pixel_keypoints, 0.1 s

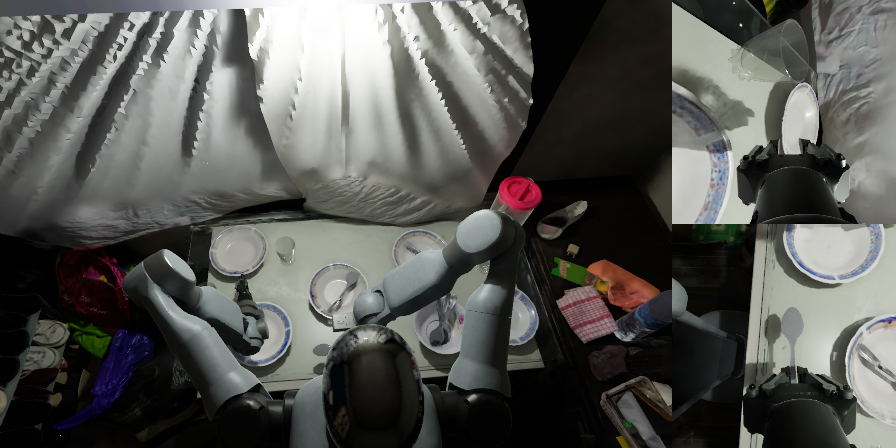R 31 376 1265, -21 53 82, -12 -85 52, 11. L -315 190 1394, -24 -39 89, -18 -88 -43, 31. Camera 1352, -1 -54 -84

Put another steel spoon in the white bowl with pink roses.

R528637488522662493519652488 L410612500406572498410594502
